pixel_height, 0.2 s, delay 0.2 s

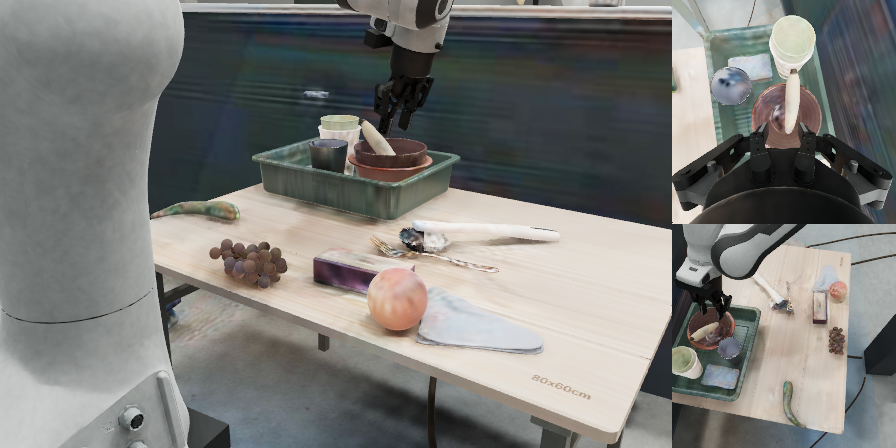R 111 217 1125, -17 95 27, 72 -7 69, 47. Camera 363, 0 35 94, 100 0 0

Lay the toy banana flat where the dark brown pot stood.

R396127137509499519499
